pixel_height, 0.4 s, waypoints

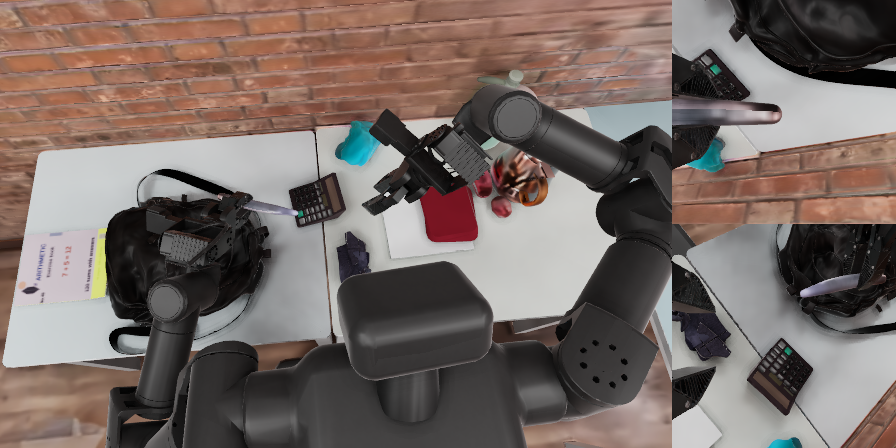R 82 811 364, -46 88 8, 49 18 85, 49. L -206 896 383, 22 72 65, 14 -69 71, 23. Camera 1102, 0 94 35, 100 0 0

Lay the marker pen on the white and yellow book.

R376195292501500499501 L217210204493483499477
